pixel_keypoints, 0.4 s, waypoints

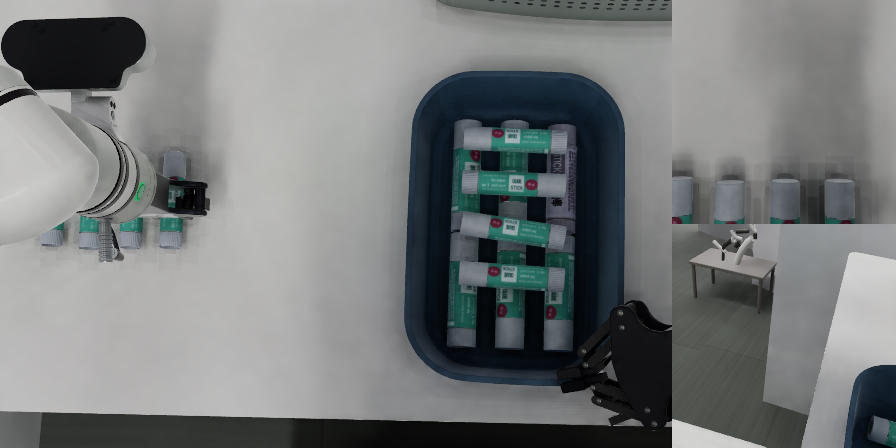R 176 113 818, -74 25 62, -28 -96 6, 3. L -139 -14 925, 12 10 99, 99 1 -12, 19. Camera 903, -12 -18 -98

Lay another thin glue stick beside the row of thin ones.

R876683500740746500733710500 L287445486360474487304474488
